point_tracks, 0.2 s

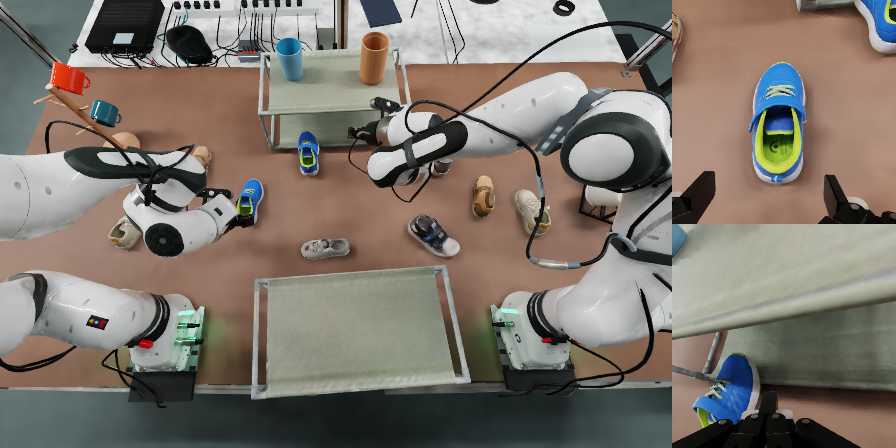R 50 -295 977, -54 -22 81, 83 -1 55, 0. L -307 -26 905, 6 -17 98, 99 9 -5, 89. Camera 932, -1 -35 -94
0: (374.3, 134.0, 0.880)
1: (348.5, 134.5, 0.972)
2: (353.4, 135.5, 0.983)
10: (218.2, 222.1, 0.787)
11: (253.5, 217.3, 0.903)
12: (218.8, 214.1, 0.908)

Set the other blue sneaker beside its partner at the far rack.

0: (374.4, 134.0, 0.880)
1: (348.5, 134.5, 0.971)
2: (353.4, 135.5, 0.983)
10: (225.1, 219.3, 0.830)
11: (257.9, 215.0, 0.945)
12: (224.6, 212.3, 0.950)
